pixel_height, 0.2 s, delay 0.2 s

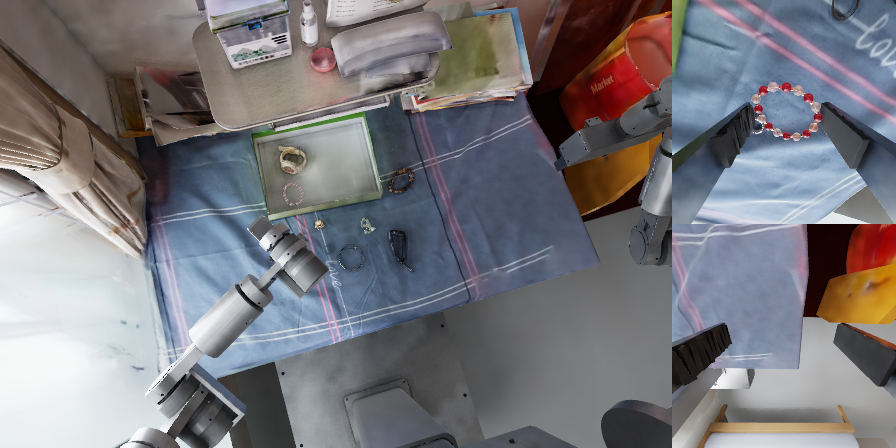R 518 997 345, 1 100 0, 95 -1 30, 96. L -101 1164 153, 1 100 0, 72 0 -69, 59. Camera 1198, 0 98 20, 100 0 0

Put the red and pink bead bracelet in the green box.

L295203148532497494459
